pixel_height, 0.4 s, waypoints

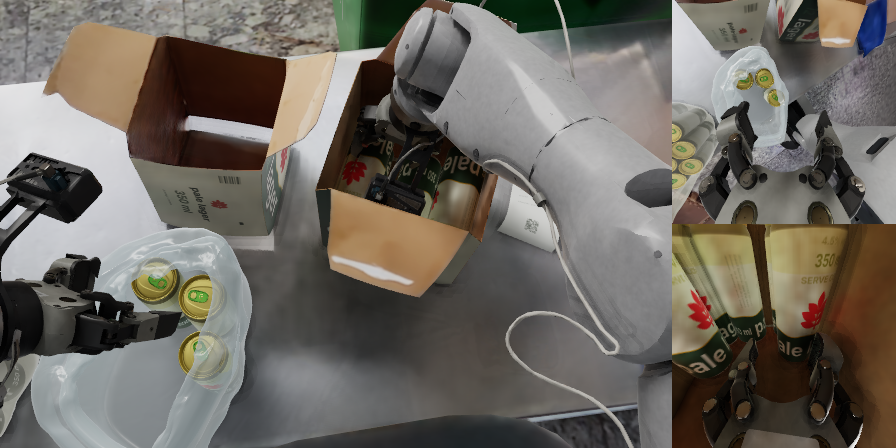R 67 804 406, -20 98 6, -94 -21 29, 73. L -182 580 141, 45 84 30, 86 -33 -38, 85. Camera 912, 0 94 35, 100 0 0

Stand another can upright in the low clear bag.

R400159097499500497499 L131306332500500500501
